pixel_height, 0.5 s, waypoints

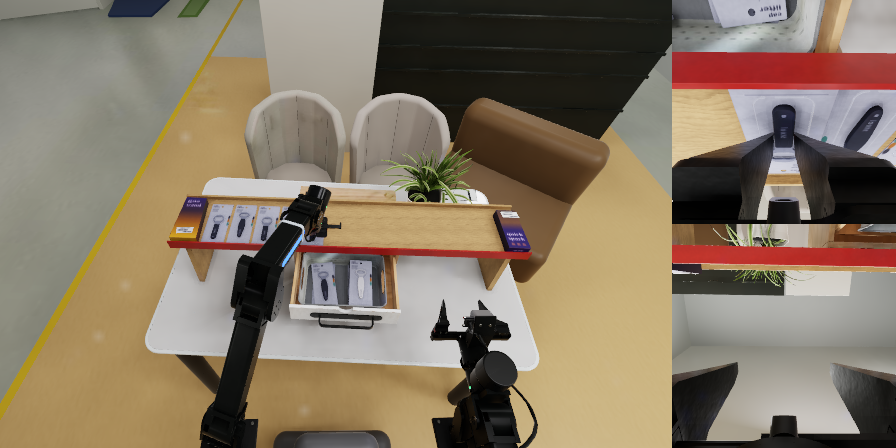R 320 744 369, 0 3 100, -100 2 0, 84. L -49 845 665, -1 87 49, -100 -1 1, 17. Camera 1095, 2 77 63, 100 -3 0

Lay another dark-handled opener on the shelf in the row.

R462305351 L314229250503501499483
